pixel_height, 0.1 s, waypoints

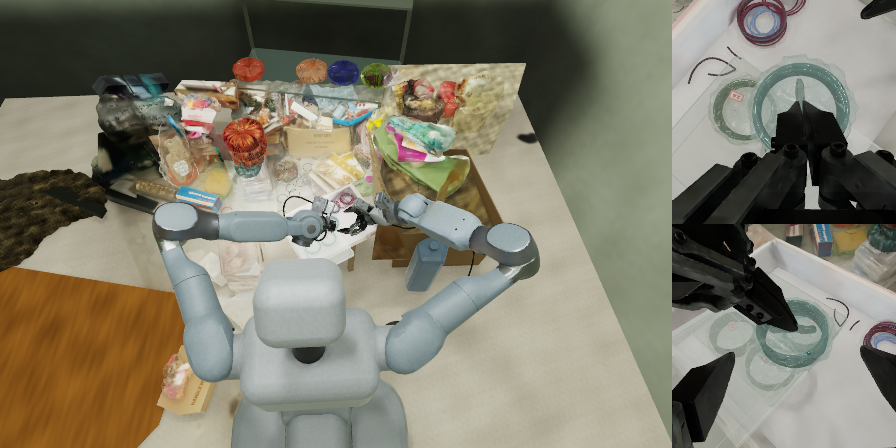R 21 1170 706, -75 62 23, 29 0 96, 84. L -20 1192 715, 21 82 53, 93 0 -37, 3. Camera 1625, 0 86 51, 100 0 0

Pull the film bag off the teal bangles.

R341222454499501500501 L330223433500500500497
